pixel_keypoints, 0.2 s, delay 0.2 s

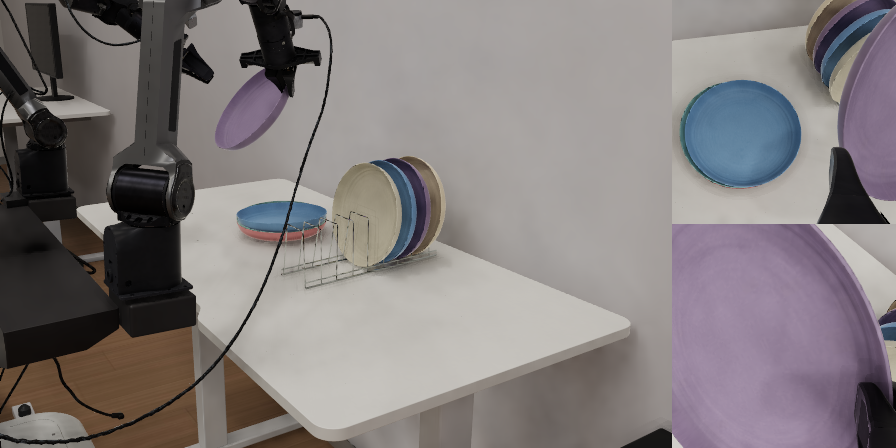R -88 -250 1370, 15 61 78, 98 2 -21, 4. L -260 -301 1491, 78 60 16, 18 3 -98, 33. Camera 498, 0 -96 -29

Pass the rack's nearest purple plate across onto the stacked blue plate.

R438218499446296499456295500 L323221500372274502372281498
